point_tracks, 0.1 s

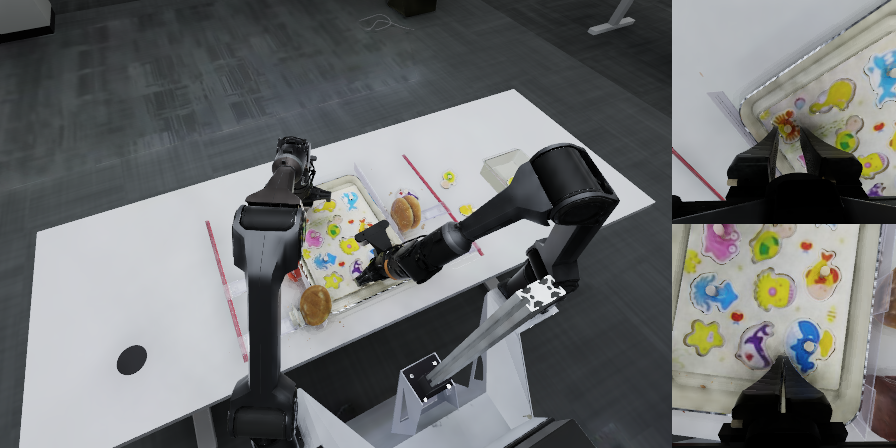R 98 108 807, -18 28 94, 84 -45 30, 0. L -96 -43 885, -5 47 88, 99 13 -1, 28. Camera 748, 0 -57 -82
0: (394.4, 259.8, 0.695)
1: (373.7, 271.1, 0.804)
2: (380.4, 267.1, 0.810)
10: (297.1, 180.7, 0.780)
11: (308.4, 208.7, 0.885)
12: (290.3, 206.4, 0.885)

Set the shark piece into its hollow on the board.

0: (393.8, 260.2, 0.697)
1: (373.9, 272.0, 0.807)
2: (380.7, 267.9, 0.812)
10: (296.6, 179.3, 0.776)
11: (308.3, 207.4, 0.881)
12: (290.1, 205.1, 0.882)
